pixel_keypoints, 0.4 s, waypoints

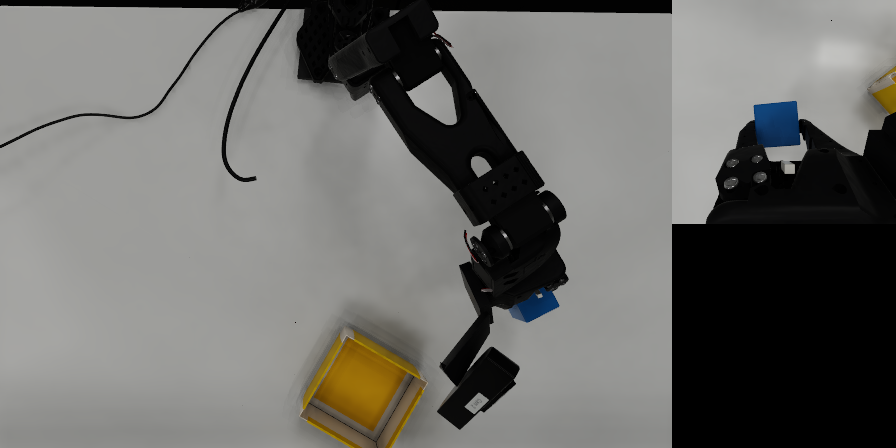R 175 65 524, 26 43 86, -92 37 9, 34. Camera 627, 1 -2 -100

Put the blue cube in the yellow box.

R686534495708596496658624495
